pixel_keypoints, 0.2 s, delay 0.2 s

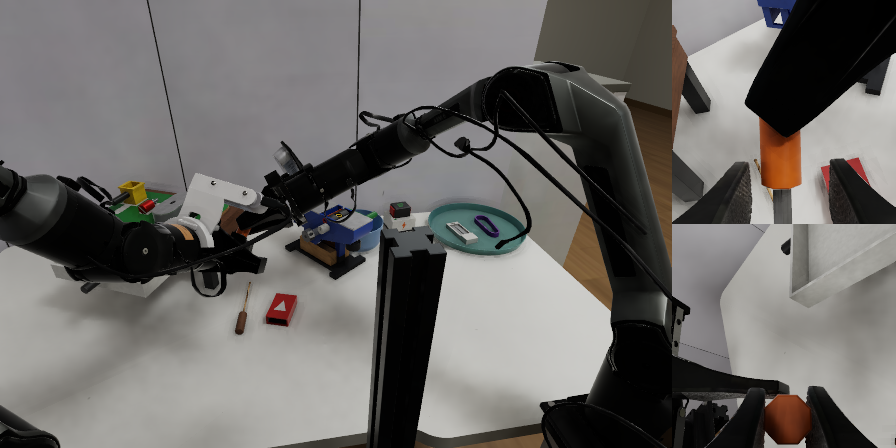R -137 -1 615, -88 48 -3, 15 34 93, 17. L -150 31 593, 26 2 97, 92 29 -25, 33. Camera 498, 0 -87 -50

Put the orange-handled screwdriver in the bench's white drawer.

R480444500410496513415502488 L352532511417536508385518510
